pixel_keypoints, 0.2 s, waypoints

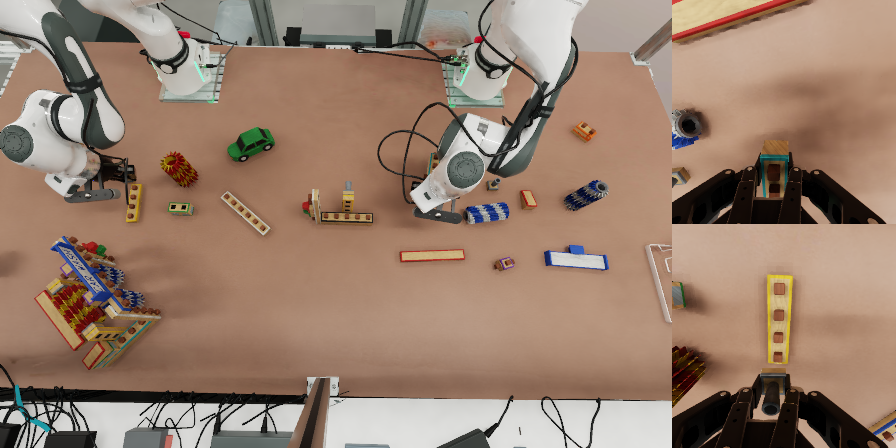R -640 -142 967, -4 5 100, -99 10 -4, 31. L 287 -91 961, 10 6 99, -98 -19 11, 32. Camera 935, 0 -32 -95

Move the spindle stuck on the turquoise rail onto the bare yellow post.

R265425501296437500289437501 L602446500590454498597457502
